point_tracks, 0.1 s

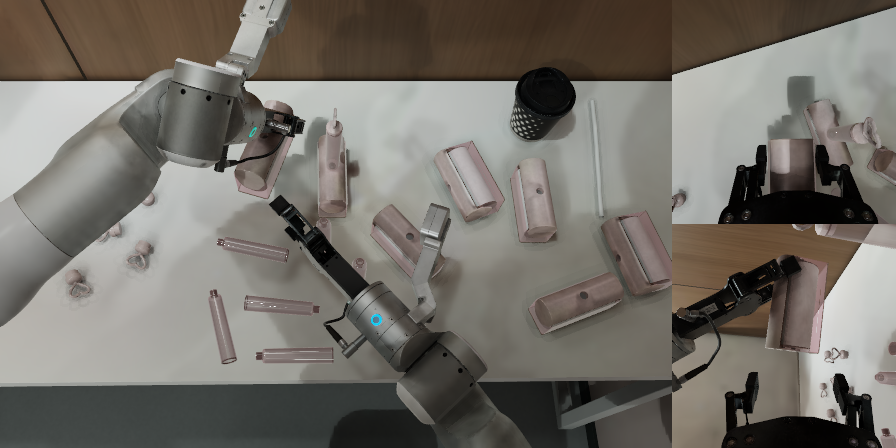R -55 -3 771, -65 -65 39, 16 39 91, 70. L -81 -136 817, 16 -15 98, 95 27 -12, 46. Camera 872, 2 -42 -91
0: (356.0, 289.5, 0.725)
1: (281.9, 206.1, 0.731)
2: (298.2, 235.1, 0.812)
10: (245.1, 116.7, 0.700)
11: (297.7, 125.0, 0.813)
12: (249.5, 112.0, 0.821)

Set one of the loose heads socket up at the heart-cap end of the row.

0: (376.6, 279.2, 0.723)
1: (293.5, 205.3, 0.735)
2: (318.5, 230.0, 0.816)
10: (233.0, 119.0, 0.716)
11: (267.8, 121.5, 0.832)
12: (252.9, 118.1, 0.834)
